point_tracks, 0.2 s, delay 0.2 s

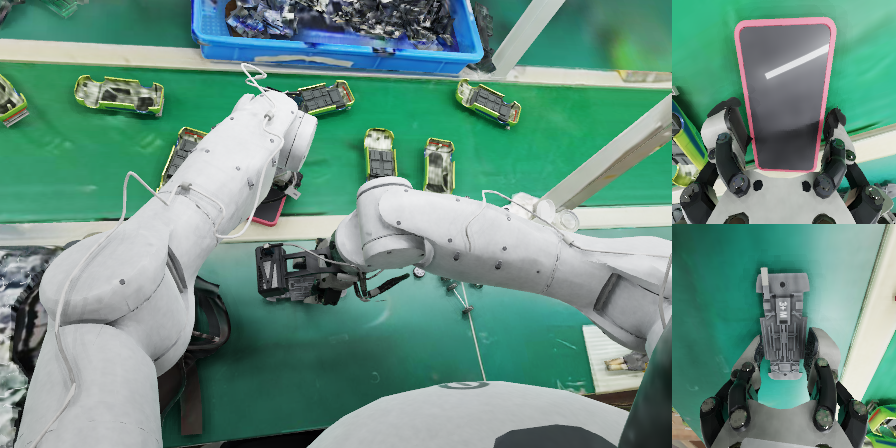R -44 96 891, -46 40 79, -13 -91 38, 48. L -119 -76 959, -15 16 98, 94 33 9, 88. Camera 851, 23 -40 -89
0: (344.3, 257.8, 0.796)
1: (310.7, 305.0, 0.878)
2: (306.1, 263.9, 0.904)
10: (268.7, 160.7, 0.842)
11: (296.4, 190.4, 0.964)
12: (236.3, 169.1, 0.954)

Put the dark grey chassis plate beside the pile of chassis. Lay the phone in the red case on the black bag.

0: (356.2, 250.5, 0.751)
1: (318.0, 287.4, 0.841)
2: (316.0, 271.1, 0.851)
10: (271.0, 150.1, 0.802)
11: (287.9, 178.4, 0.922)
12: (248.7, 164.5, 0.916)
